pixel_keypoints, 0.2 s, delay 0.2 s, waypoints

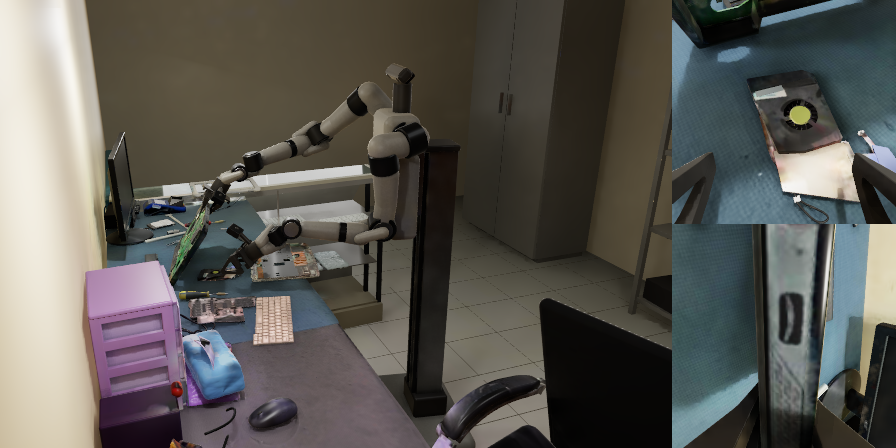R -459 -36 2051, -54 83 10, -81 -48 -34, 21. L -345 135 1922, -81 46 37, 23 -34 91, 87. Base. Camera 836, 0 -94 -34

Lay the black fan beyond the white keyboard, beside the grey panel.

R387441500372487499366482501 L414536515393551513381573508 B500500500
